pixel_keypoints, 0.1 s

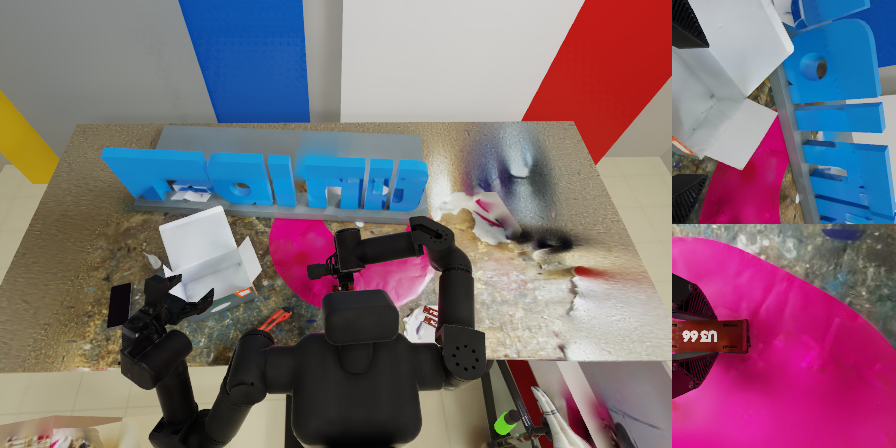R 27 241 1363, -1 51 86, -14 -85 51, 28. L -405 172 1078, 29 -37 88, 92 35 -15, 103. Camera 1326, 1 -51 -86

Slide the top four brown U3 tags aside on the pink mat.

R508576500508601502507587498
